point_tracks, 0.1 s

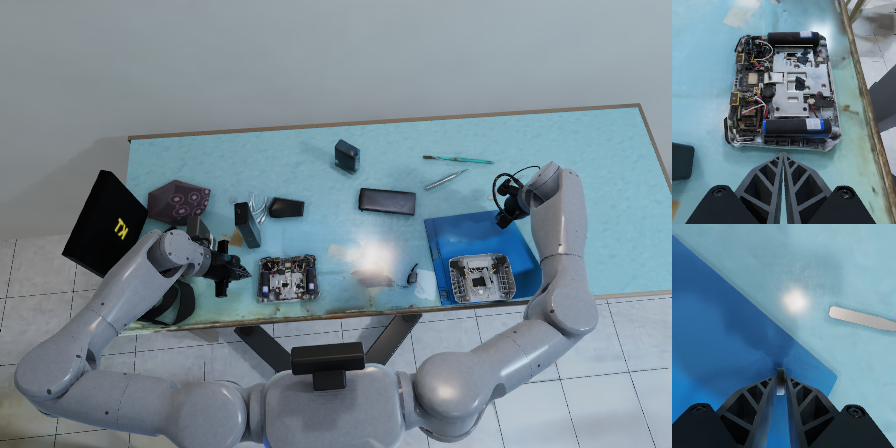R 454 -22 1290, -15 24 96, 68 -68 28, 6. L -230 135 1203, 56 28 78, 6 92 -38, 0. Camera 1219, -1 -38 -93
0: (523.4, 203.8, 1.175)
1: (497.4, 219.3, 1.286)
2: (502.9, 213.0, 1.293)
10: (210.8, 266.4, 1.109)
11: (246.6, 280.0, 1.199)
12: (246.7, 272.5, 1.206)

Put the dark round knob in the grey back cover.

0: (525.5, 207.4, 1.152)
1: (498.1, 223.2, 1.262)
2: (502.4, 218.4, 1.269)
10: (210.8, 266.3, 1.109)
11: (246.6, 280.0, 1.199)
12: (246.7, 272.5, 1.206)
